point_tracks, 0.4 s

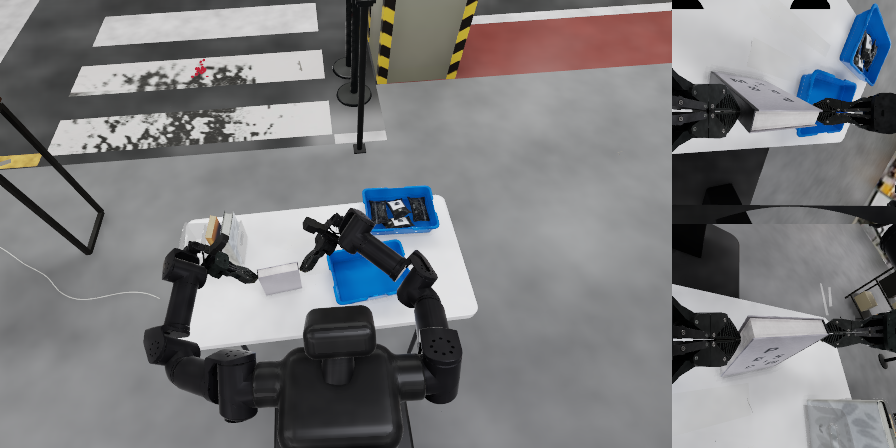R -122 170 1405, -57 70 42, -16 -60 78, 0. L -307 204 1379, 74 42 52, 21 60 -77, 0. Camera 1443, -2 -55 -84
0: (321.6, 247.4, 1.354)
1: (304.3, 270.5, 1.397)
2: (303.8, 266.8, 1.413)
10: (224.8, 267.2, 1.317)
11: (253.8, 280.6, 1.372)
12: (253.6, 276.7, 1.387)

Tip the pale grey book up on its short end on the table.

0: (319.1, 245.3, 1.358)
1: (301.5, 269.1, 1.395)
2: (300.9, 265.7, 1.411)
10: (226.6, 264.8, 1.328)
11: (255.7, 278.6, 1.377)
12: (255.6, 275.0, 1.394)
